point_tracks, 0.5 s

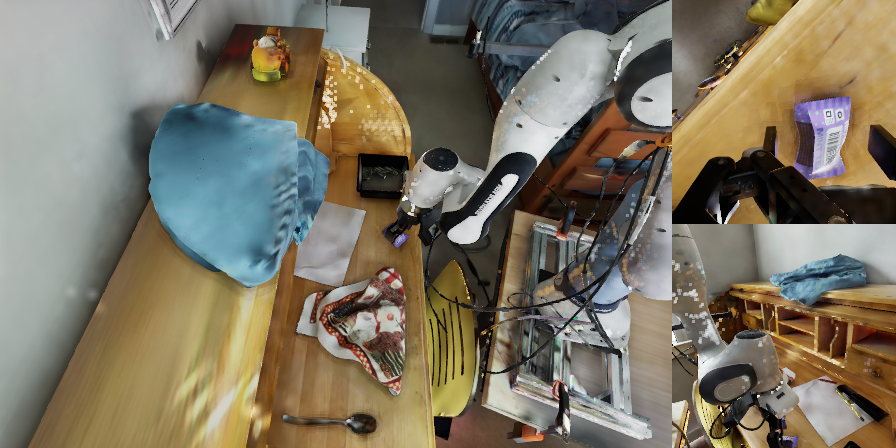R 188 28 1018, -9 48 87, -74 55 -38, 65. Camera 887, 0 -56 -83
0: (410.6, 213.0, 0.913)
1: (408.6, 225.6, 1.034)
2: (389.4, 241.6, 1.002)

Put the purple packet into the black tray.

0: (405.9, 215.6, 0.932)
1: (404.5, 227.4, 1.054)
2: (385.7, 243.3, 1.022)
